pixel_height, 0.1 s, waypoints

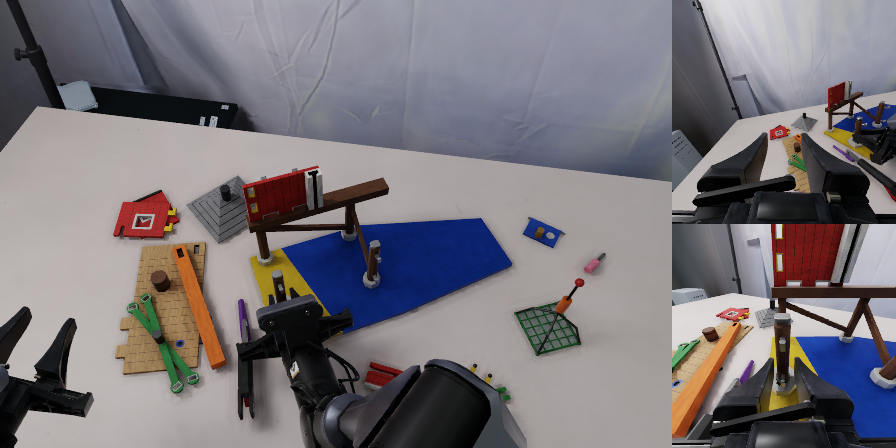R -78 682 381, -32 28 90, 94 0 34, 25. L -321 519 257, 14 10 98, 96 22 -16, 43. Camera 734, 0 79 61, 100 0 0

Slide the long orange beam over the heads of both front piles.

R287307064503498502501 L046326215493500497494
